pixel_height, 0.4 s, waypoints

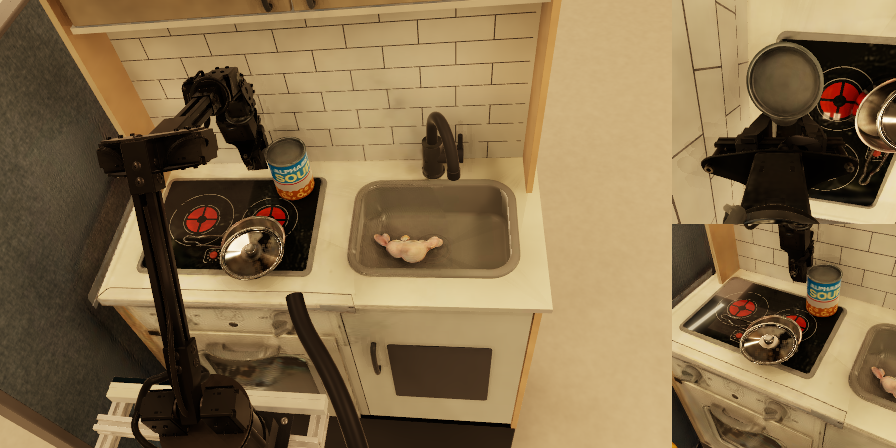R -219 637 662, 1 99 12, -6 12 -99, 24. Camera 715, -12 77 62, 99 15 0

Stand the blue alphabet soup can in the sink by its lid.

R252148102502500500494
